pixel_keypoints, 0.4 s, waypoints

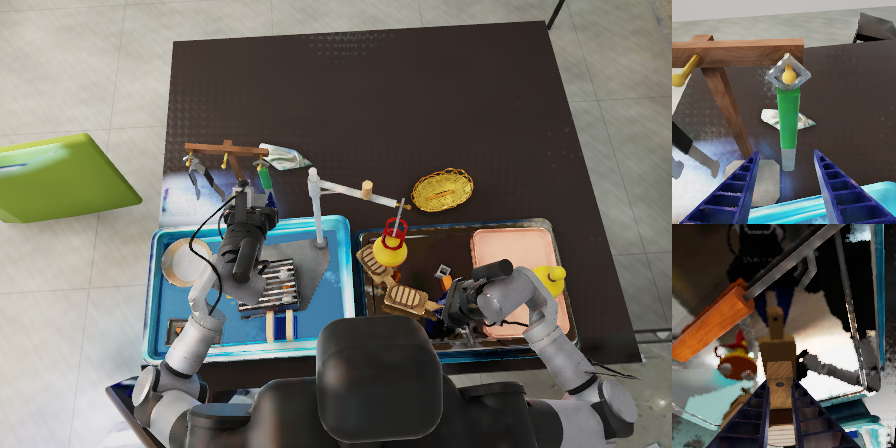R 255 211 1282, -27 27 92, -34 87 -36, 20. L -187 -73 1234, 9 -69 71, 100 7 -5, 51. Camera 1356, -1 -38 -92

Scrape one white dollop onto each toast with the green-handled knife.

R623604506604605505599613512 L413507500436457500410454500
